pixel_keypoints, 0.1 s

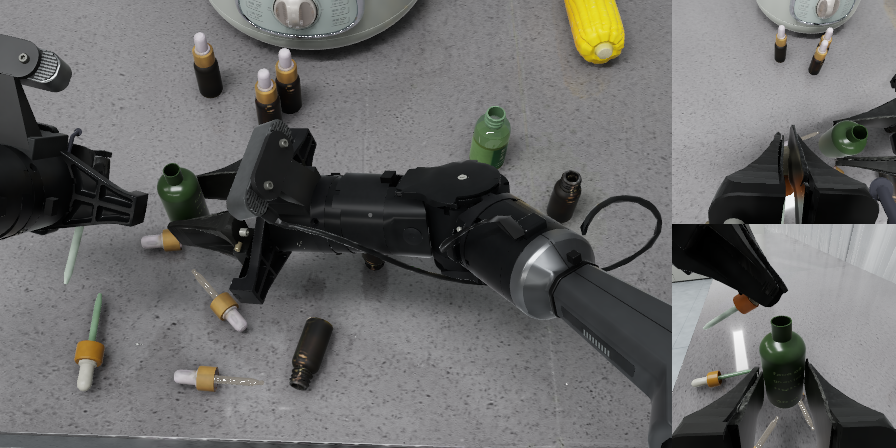R -110 -12 695, -91 -4 41, 26 -84 49, 31. L -180 -39 655, 21 -16 96, 95 25 -17, 4. Camera 690, -2 -51 -86

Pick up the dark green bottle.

R491457479339473482359408475 L163439496272400493248390493
